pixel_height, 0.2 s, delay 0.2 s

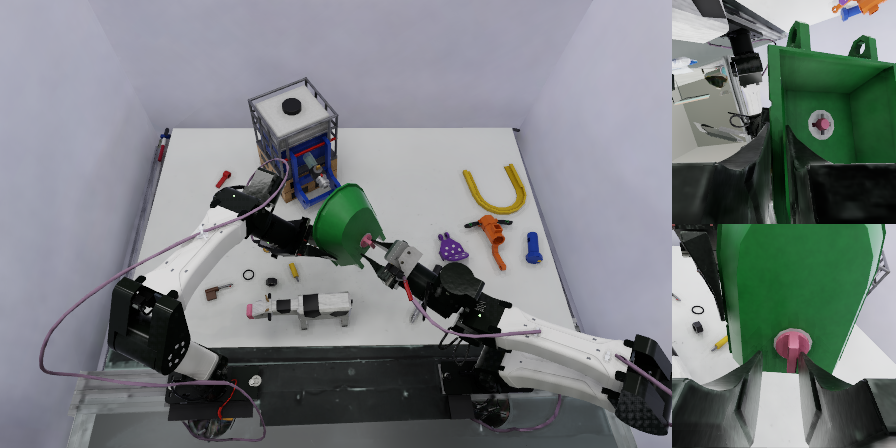R 86 734 383, -79 0 62, 57 -36 74, 29. L 4 754 383, 75 65 -9, 30 -22 93, 10. Camera 981, 2 86 52, 100 -2 0

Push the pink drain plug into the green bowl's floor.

R377252252501502502501 L329255227499501500490
